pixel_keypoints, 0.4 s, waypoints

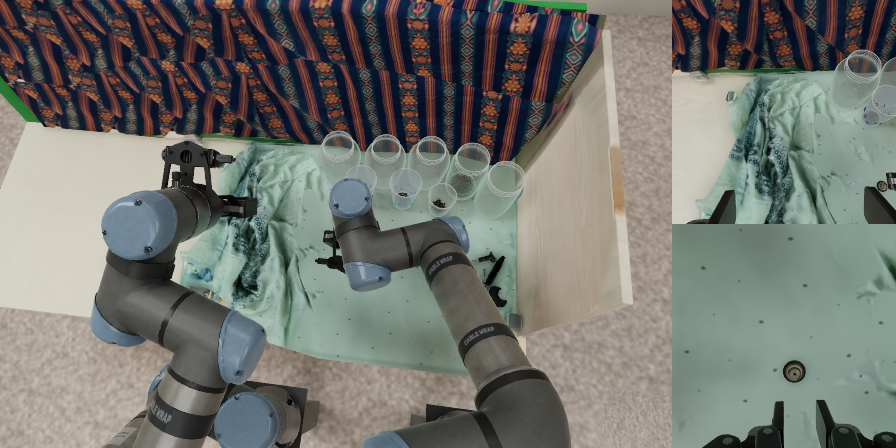R 43 62 1123, 6 35 93, -99 -10 10, 25. L -202 -42 845, 9 -14 99, 99 8 -8, 87. Camera 1186, -6 -35 -93

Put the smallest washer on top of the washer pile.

R517513499528540499508536500
